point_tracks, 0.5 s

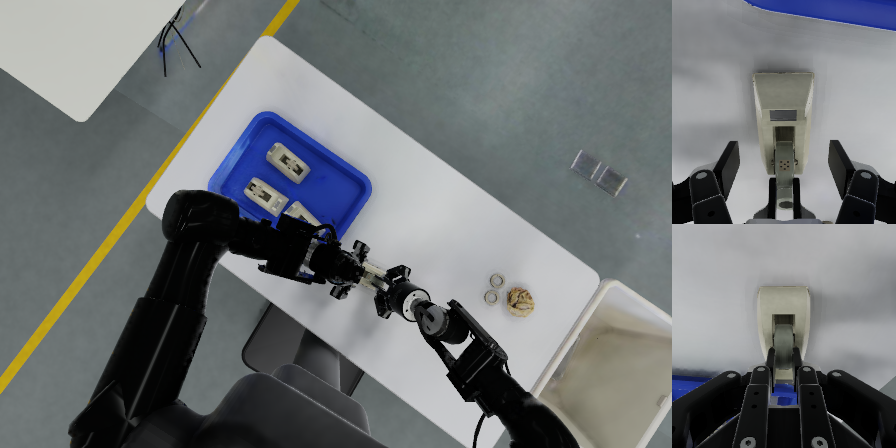R 107 147 921, -38 -15 91, -44 90 -3, 18. L 56 122 921, 30 19 94, 45 -89 3, 71. Camera 1003, 0 -3 -100
0: (404.5, 298.2, 0.811)
1: (381.6, 275.3, 0.921)
2: (375.1, 288.8, 0.920)
10: (344.7, 268.7, 0.809)
11: (365.9, 256.0, 0.923)
12: (349.9, 288.1, 0.920)

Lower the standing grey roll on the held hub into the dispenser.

0: (403.8, 297.7, 0.816)
1: (379.7, 278.2, 0.926)
2: (376.2, 285.3, 0.925)
10: (345.0, 268.9, 0.810)
11: (366.1, 256.1, 0.923)
12: (350.1, 288.6, 0.920)
